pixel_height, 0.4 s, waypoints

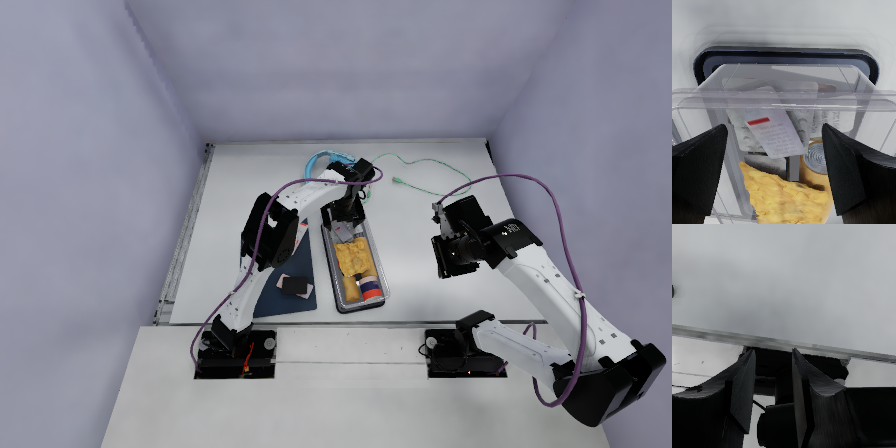R 280 694 269, -6 96 29, 98 0 22, 29. L 15 798 468, -9 97 21, 98 5 21, 75. Camera 846, 0 86 51, 100 0 0

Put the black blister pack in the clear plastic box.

R446271152500500500499 L340214121503506497499
